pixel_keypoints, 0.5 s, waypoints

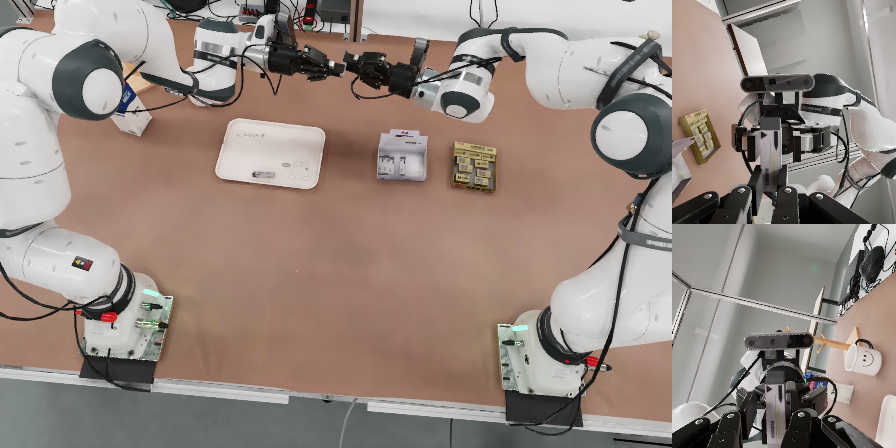R 32 -400 1031, -94 -34 9, 4 15 99, 33. L 7 -381 1032, 97 23 -7, -3 -16 -99, 16. Camera 1085, 2 -41 -91

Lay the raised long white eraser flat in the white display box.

R558282500513256516513262484 L457257500503268508503274492
